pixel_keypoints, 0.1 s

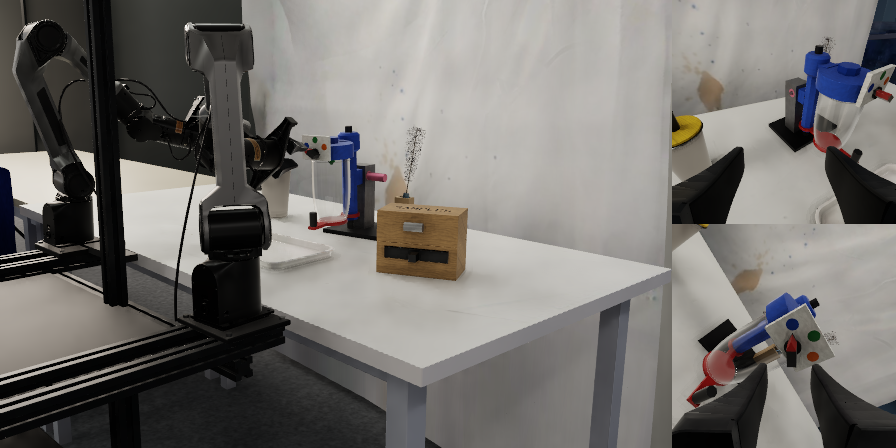R -83 -142 1411, 60 -7 79, 48 -77 -43, 35. L -214 -171 1548, 91 20 37, 33 20 -92, 70. Camera 349, 0 -98 -20

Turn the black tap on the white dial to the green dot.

R424393507459409506469379508 L352374501407399504399394500
